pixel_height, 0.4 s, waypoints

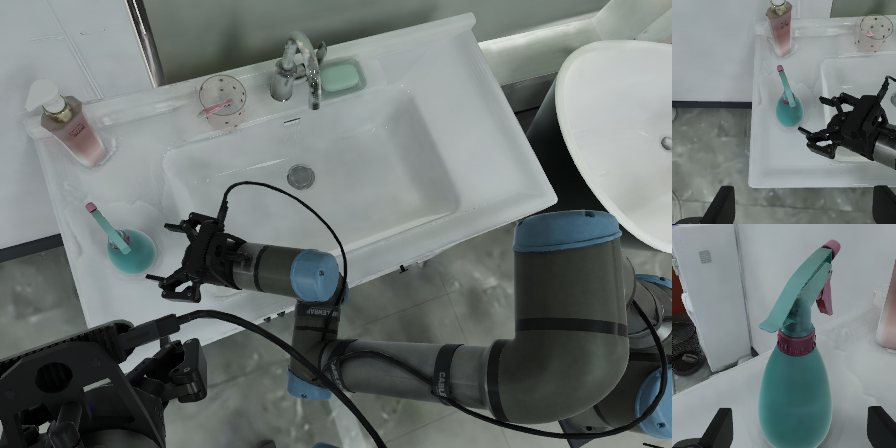R -159 841 179, -86 47 21, 23 -1 97, 87. L -120 494 2, -22 87 44, 93 4 37, 88. Camera 930, 17 95 28, 98 -18 0

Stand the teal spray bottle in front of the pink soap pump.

R174253115500500501501
